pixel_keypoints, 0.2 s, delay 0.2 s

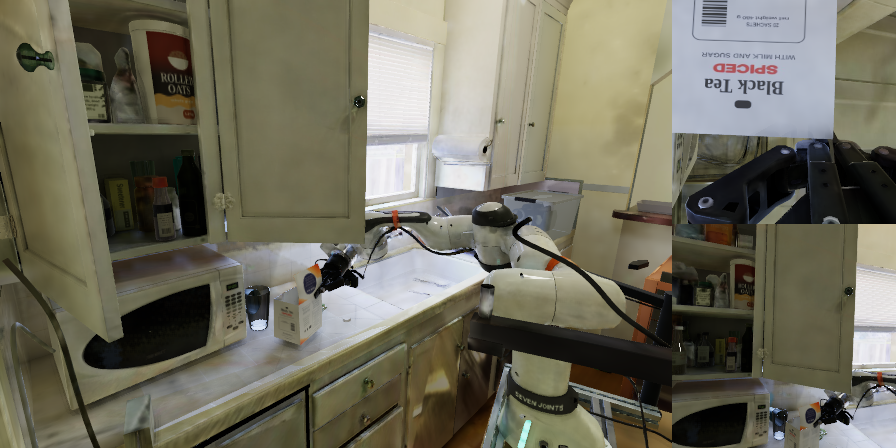R -64 221 1112, -47 56 -68, 86 14 -48, 3. Camera 632, 0 -97 -24

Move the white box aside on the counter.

R492577444469615442473616445
